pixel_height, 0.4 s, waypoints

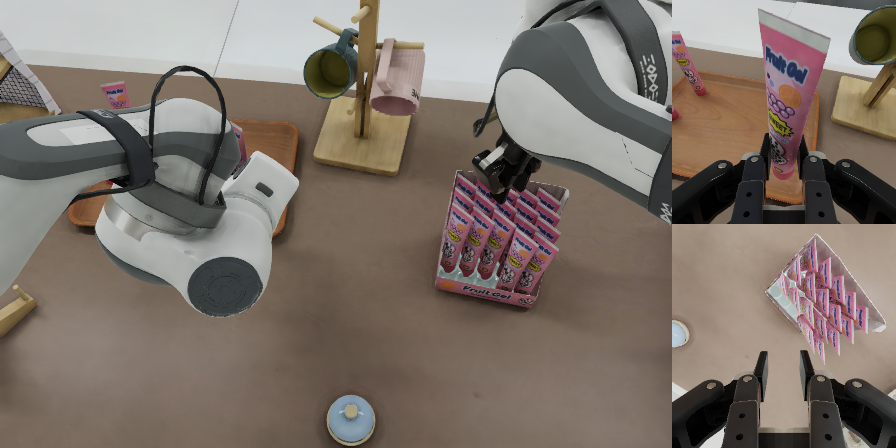R 206 577 456, 0 100 2, 83 -1 55, 30. L -141 687 571, -9 52 85, 99 -3 13, 25. Camera 851, -1 82 57, 100 1 0

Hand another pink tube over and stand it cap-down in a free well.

R455134371498528500501 L330194203501528499475
